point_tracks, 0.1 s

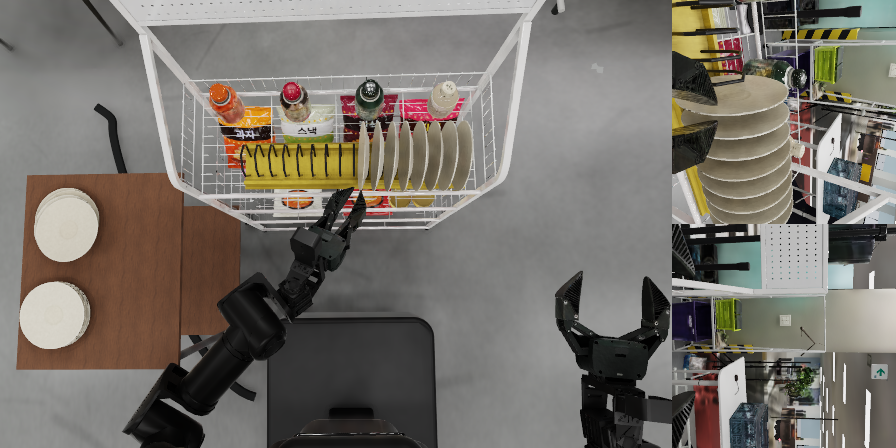R 426 61 715, 9 -99 10, 100 8 -5, 94. L 39 -61 970, 45 -78 43, 89 38 -26, 14. Camera 1097, -4 -10 -99
0: (611.0, 343.0, 0.703)
1: (575.4, 260.3, 0.718)
2: (651.4, 266.9, 0.713)
10: (328.1, 240.4, 0.918)
11: (362.2, 197.5, 0.965)
12: (347.4, 191.5, 0.974)

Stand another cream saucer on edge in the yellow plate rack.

0: (610.8, 343.0, 0.703)
1: (575.2, 260.3, 0.718)
2: (651.2, 266.8, 0.713)
10: (328.2, 249.4, 0.897)
11: (363.4, 205.3, 0.943)
12: (348.0, 198.9, 0.952)
